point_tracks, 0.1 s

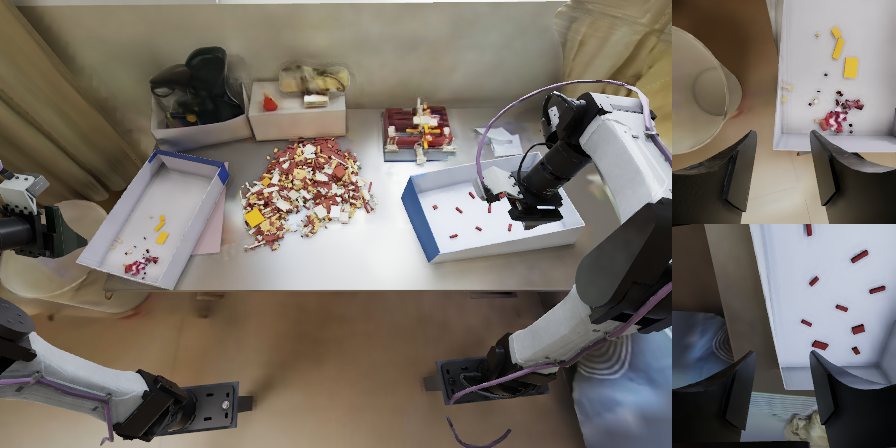R 390 -20 657, -16 54 83, -9 -84 53, 56. L -574 31 674, 18 -19 96, 98 15 -15, 55. Camera 719, -1 -48 -88
0: (565.3, 176.4, 0.557)
1: (529.2, 229.7, 0.637)
2: (514.5, 199.8, 0.677)
10: (1.9, 254.5, 0.558)
11: (84.2, 241.1, 0.668)
12: (54.7, 235.7, 0.680)

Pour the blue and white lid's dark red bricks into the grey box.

0: (559.5, 180.4, 0.566)
1: (529.4, 235.6, 0.638)
2: (510.9, 207.7, 0.682)
10: (0.5, 253.1, 0.564)
11: (82.7, 238.1, 0.672)
12: (53.9, 231.9, 0.684)
